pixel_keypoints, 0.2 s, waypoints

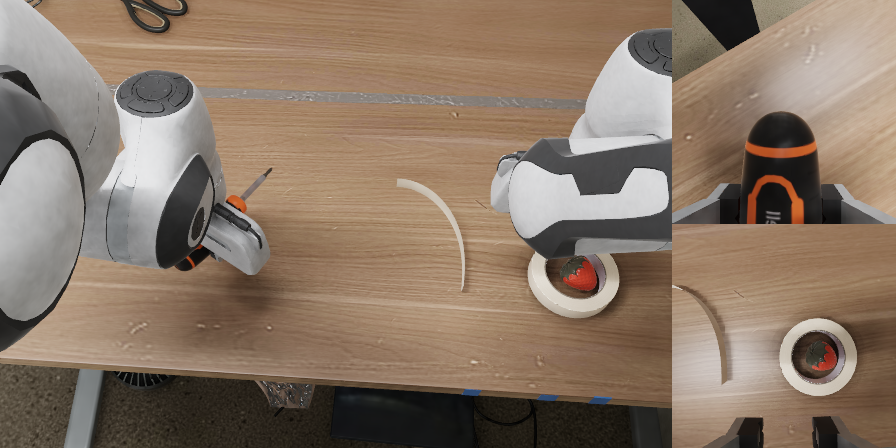R 272 2 805, 0 50 87, 99 12 -7, 27. L -168 21 878, -1 50 87, -82 -50 27, 38. Camera 869, 0 -50 -86

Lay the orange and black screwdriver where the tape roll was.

R767413503715498502752504502 L363468516371538507385546521
